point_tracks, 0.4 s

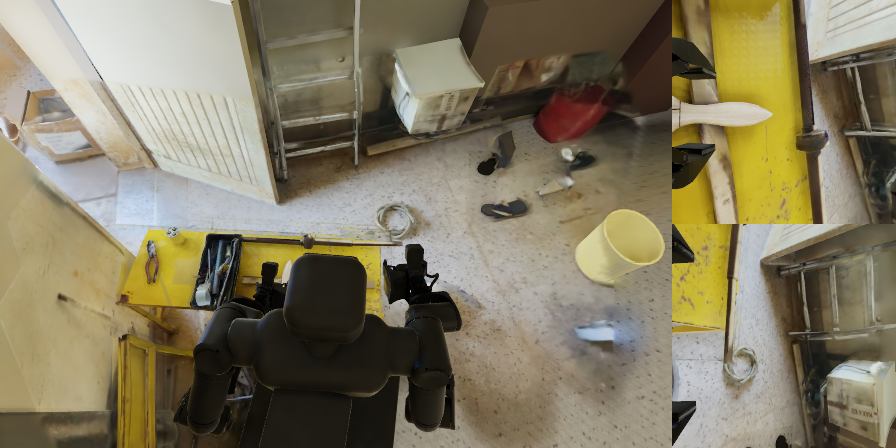R 217 118 1223, -7 -41 91, 100 -6 5, 105. L -208 215 1356, 13 -23 96, 98 17 -9, 58. Camera 1370, 1 -51 -86
0: (409.6, 278.8, 1.114)
1: (382.3, 260.4, 1.221)
2: (419.0, 258.0, 1.226)
10: (270.3, 295.4, 1.240)
11: (290.1, 283.7, 1.352)
12: (269.8, 279.9, 1.359)

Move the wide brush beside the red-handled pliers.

10: (271.1, 295.6, 1.250)
11: (290.6, 283.8, 1.362)
12: (270.8, 280.1, 1.369)
